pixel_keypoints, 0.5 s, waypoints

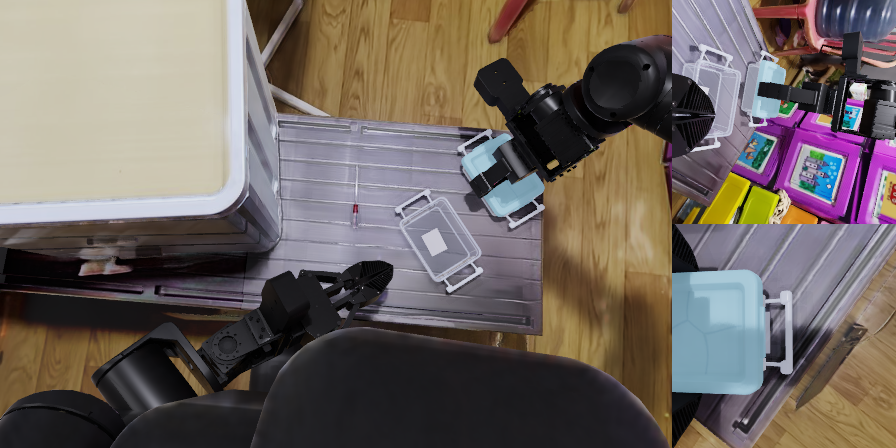R 274 -78 828, 1 19 98, 86 -50 9, 90. L 64 68 690, 83 -37 42, 51 79 -32, 0. Camera 832, 0 -19 -98

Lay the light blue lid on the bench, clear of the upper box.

R697388471642449476694403475 L473631500
